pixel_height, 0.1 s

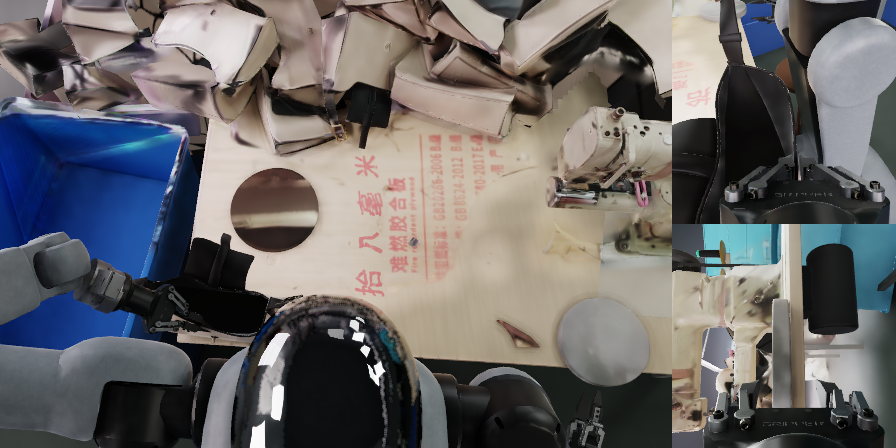R 555 1231 33, 34 1 94, -1 100 -1, 57. L -226 1088 152, 73 64 -25, -32 0 -95, 8. Camera 1238, 2 95 32, 100 -2 0

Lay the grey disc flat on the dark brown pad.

R596380012502499500483 L207328150500500500492
